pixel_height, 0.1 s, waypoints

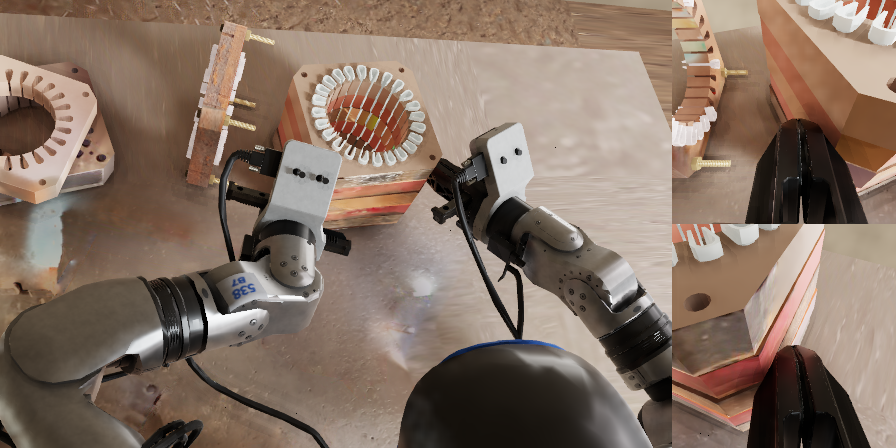R 275 644 441, -56 40 73, 80 1 61, 0. L 134 641 404, 13 40 91, 99 0 -15, 0. Camera 706, 23 85 47, 96 -26 0

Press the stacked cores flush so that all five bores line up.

R420167065499490504500 L303174072503509496500
